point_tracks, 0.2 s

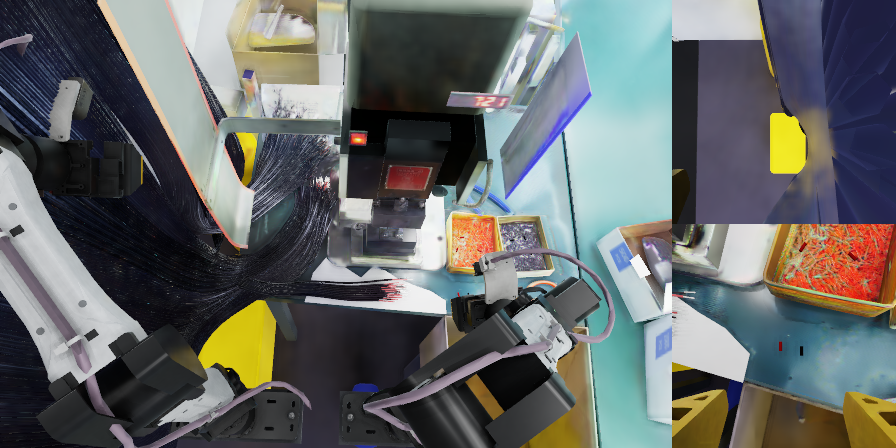R 253 136 832, -12 -12 99, 98 -14 10, 59. L -312 -71 595, 2 -7 100, 100 4 -2, 94. Camera 898, 0 -41 -91
0: (512.6, 322.9, 0.714)
1: (457.8, 304.6, 0.828)
2: (500.6, 297.4, 0.836)
10: (23.4, 162.2, 0.476)
11: (133.2, 169.5, 0.594)
12: (43.8, 165.7, 0.596)

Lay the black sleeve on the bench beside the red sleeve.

0: (513.1, 321.6, 0.711)
1: (458.5, 303.7, 0.826)
2: (501.8, 296.1, 0.833)
10: (23.5, 162.4, 0.476)
11: (133.2, 169.5, 0.594)
12: (43.8, 165.6, 0.596)
